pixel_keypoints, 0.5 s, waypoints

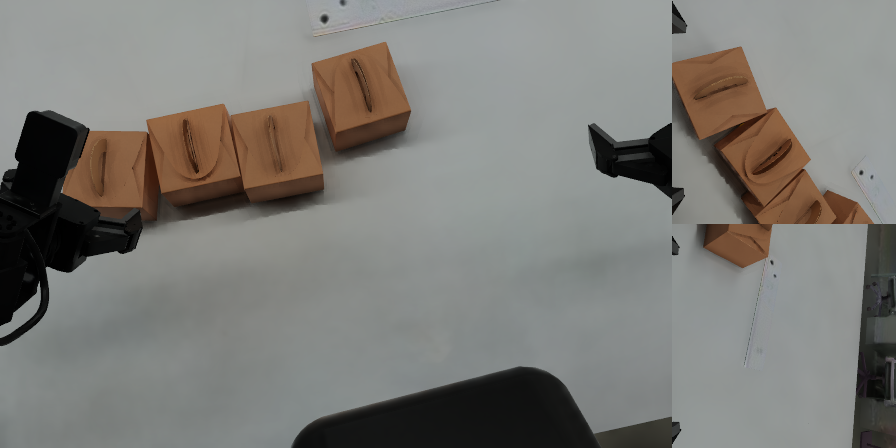R 308 -128 878, -40 -59 70, 88 -46 11, 107. L -261 -29 888, 13 -33 94, 92 39 1, 102. Camera 1050, 0 -17 -98

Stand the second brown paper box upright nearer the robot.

L273392529332476532265352535
